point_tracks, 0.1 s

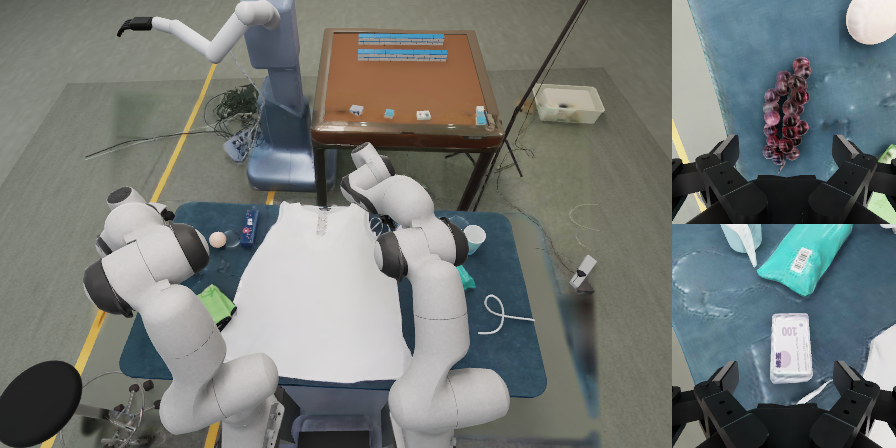R 243 -21 1358, 50 71 49, -56 70 -45, 85. L -597 100 1271, 3 55 83, 97 19 -16, 85. Camera 1212, -2 -55 -83
0: (386.4, 194.7, 1.298)
1: (406.4, 209.2, 1.381)
2: (393.2, 228.3, 1.334)
10: (152.8, 234.1, 1.171)
11: (181.4, 255.0, 1.263)
12: (154.9, 249.1, 1.279)

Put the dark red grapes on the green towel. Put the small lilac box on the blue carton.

0: (388.4, 199.4, 1.305)
1: (408.2, 213.4, 1.388)
2: (395.1, 232.6, 1.341)
10: (156.4, 237.3, 1.190)
11: (184.1, 258.0, 1.281)
12: (158.4, 251.5, 1.299)
